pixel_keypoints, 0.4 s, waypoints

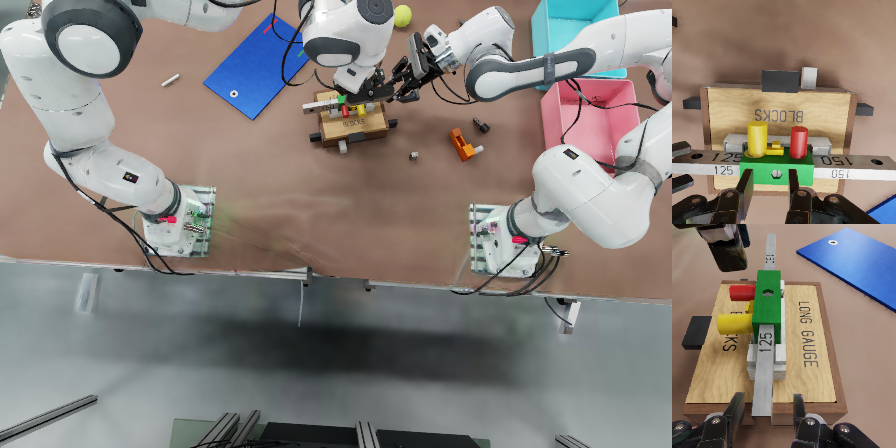R 162 -406 1031, -69 25 68, -17 -97 19, 41. L 55 -372 948, -3 8 100, -97 23 -5, 29. Camera 1035, 0 -22 -98

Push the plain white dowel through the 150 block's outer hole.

R593265479561311479557289478 L495263500485303500504291501
